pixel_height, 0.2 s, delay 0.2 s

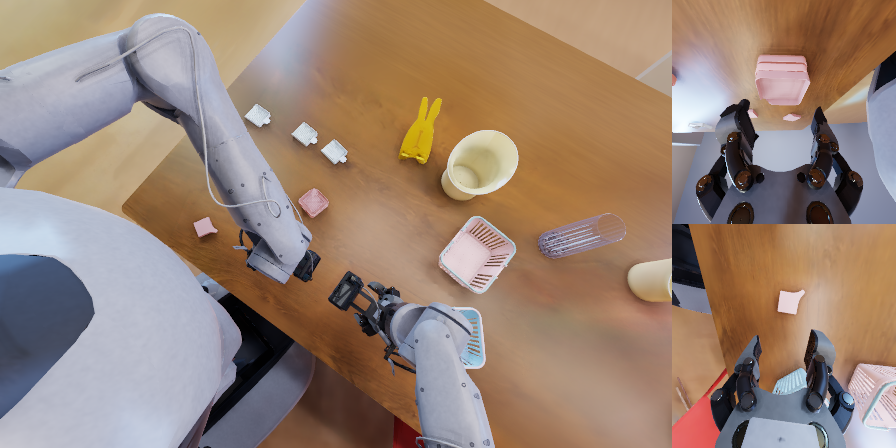R 76 746 14, -34 91 25, 58 0 81, 65. L -176 784 147, -35 92 19, -50 -1 -87, 77. Camera 847, 1 97 25, 100 -1 0

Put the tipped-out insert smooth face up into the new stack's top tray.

R367303101500500500501 L241239066482521484501
